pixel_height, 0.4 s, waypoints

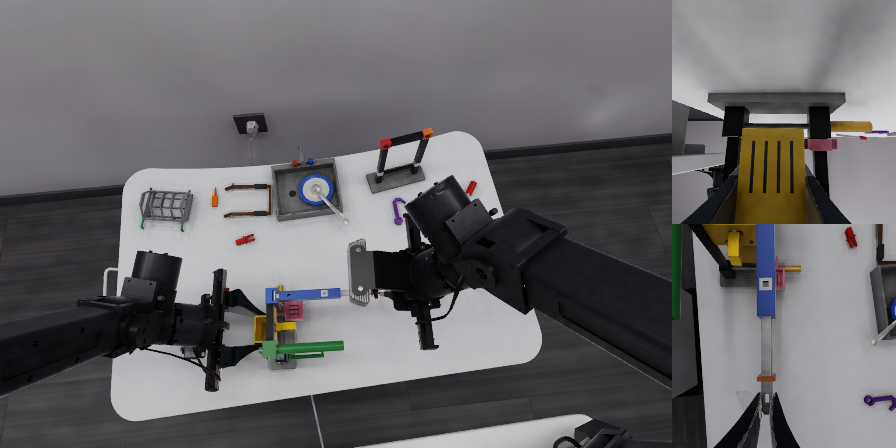R 72 597 139, -45 89 1, -6 -4 100, 7. L -113 678 93, 77 64 2, -3 0 100, 40. Camera 743, 0 93 37, 100 0 0

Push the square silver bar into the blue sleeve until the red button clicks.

R379290146500500501493 L263331065500500500460
